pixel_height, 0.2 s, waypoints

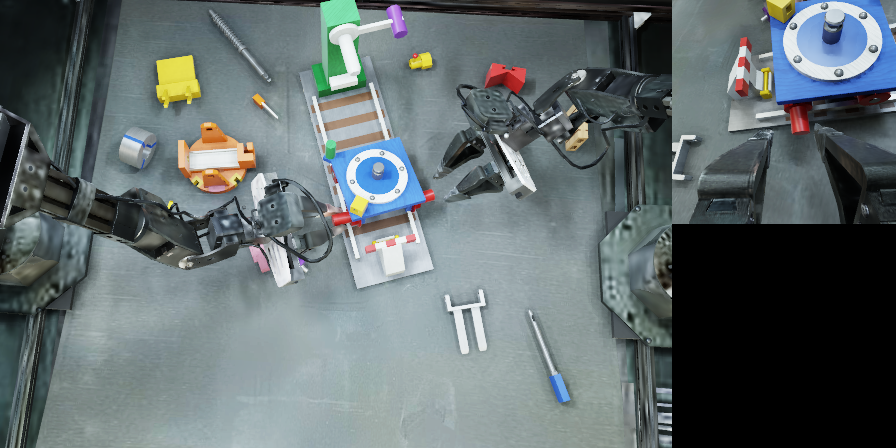R 159 880 278, -75 54 -38, -26 28 92, 30. L 5 897 232, 89 38 26, -26 -3 96, 16. Camera 948, 1 97 25, 100 -1 0

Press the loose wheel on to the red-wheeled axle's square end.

R446185069500500500501 L330227037499500505484
